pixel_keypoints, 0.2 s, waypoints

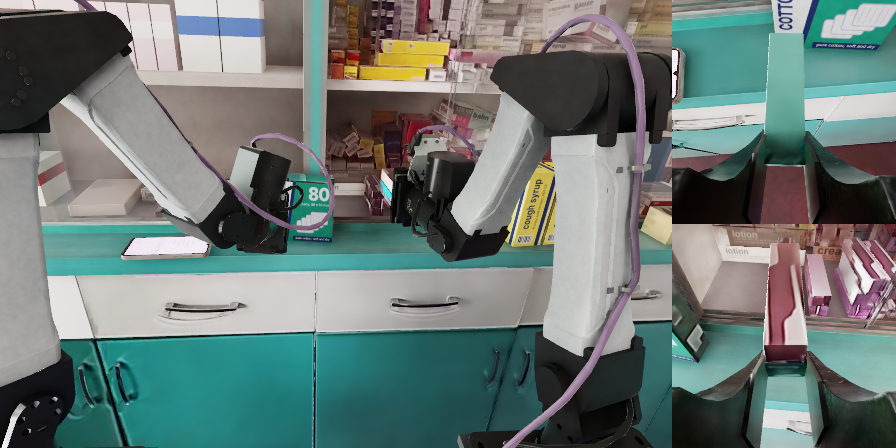R 129 -43 785, -17 -39 90, 99 -5 16, 29. L -122 27 718, -3 -5 100, 100 6 3, 27. Camera 406, 3 -90 -44

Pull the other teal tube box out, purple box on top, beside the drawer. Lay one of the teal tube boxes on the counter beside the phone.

R525550509516507517537510503 L355521506391509503369507505
